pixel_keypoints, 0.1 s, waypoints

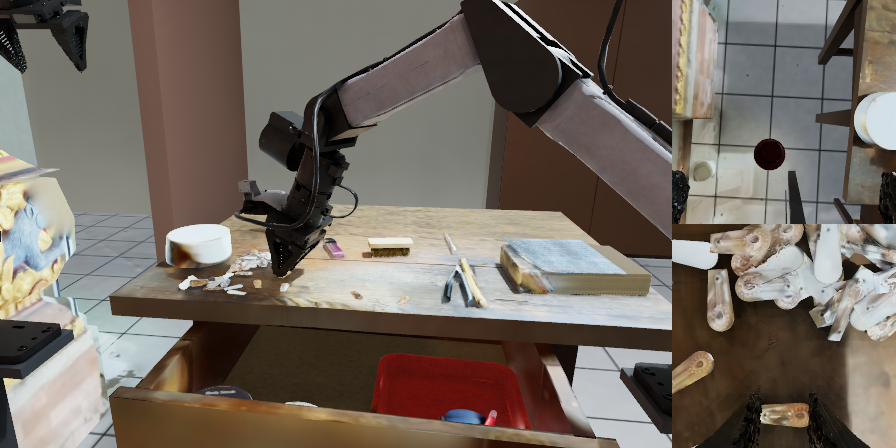R -80 65 738, -35 85 40, 39 -26 88, 25. L -425 -240 713, 4 71 70, 99 4 -10, 94. Camera 287, 0 -96 -29

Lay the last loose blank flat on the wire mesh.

R479430489449540494459531483 L177139501242263502197262499
